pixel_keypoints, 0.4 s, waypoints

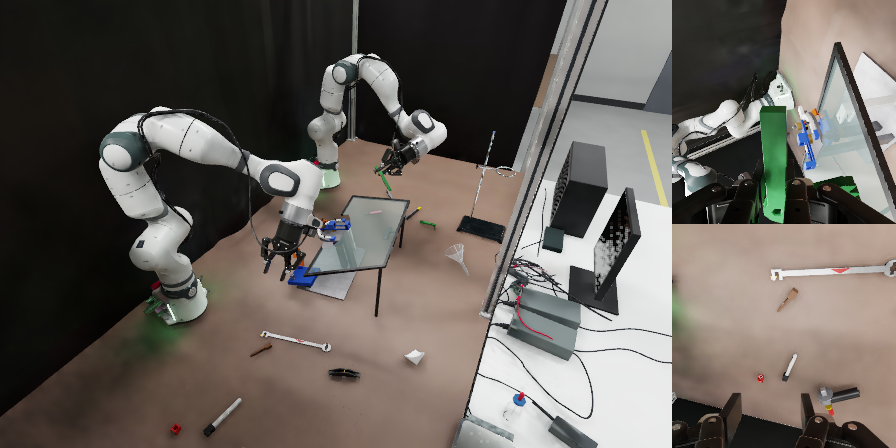R -187 151 1162, -35 93 11, 91 36 -19, 52. L 190 -224 1626, -81 55 -20, 44 79 42, 19. Camera 1122, 0 -80 -60

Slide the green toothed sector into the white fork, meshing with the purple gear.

R450486575432537540451544562 L540410468520430443519423446
